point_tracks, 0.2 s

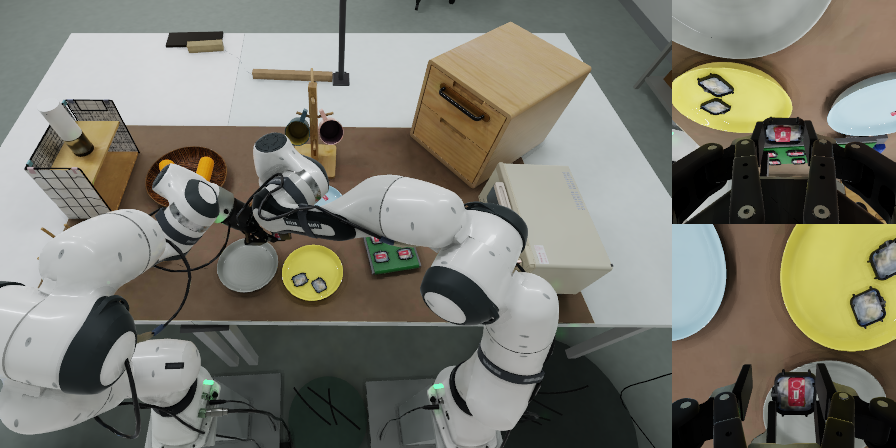R -140 14 1064, -1 53 85, 2 85 -53, 53. L -181 28 1066, 63 40 67, -3 -85 53, 37. Camera 1037, 2 -53 -85
0: (283.2, 204.9, 0.962)
1: (288.5, 218.2, 1.083)
2: (287.1, 239.7, 1.045)
10: (240.4, 216.6, 0.986)
11: (274.2, 225.3, 1.081)
12: (273.0, 242.1, 1.051)

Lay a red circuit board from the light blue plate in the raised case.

0: (279.7, 198.0, 0.972)
1: (285.1, 212.4, 1.093)
2: (283.9, 233.1, 1.054)
10: (240.3, 216.7, 0.986)
11: (273.8, 230.7, 1.072)
12: (273.4, 236.7, 1.061)
